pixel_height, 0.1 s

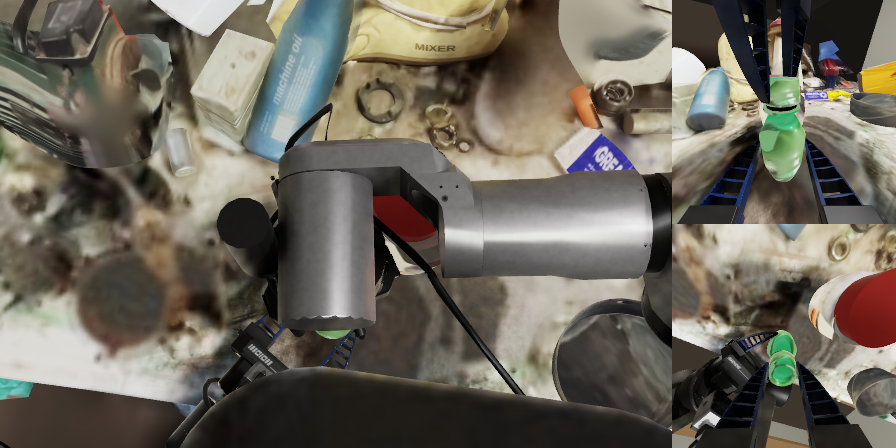R -3 797 111, 0 100 1, 94 -1 35, 40. L -7 879 106, 66 4 75, 75 -1 -66, 57. Camera 928, 0 97 24, 100 0 0

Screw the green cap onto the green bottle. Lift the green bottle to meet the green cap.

R333302131500521500489 L330316049500500500490
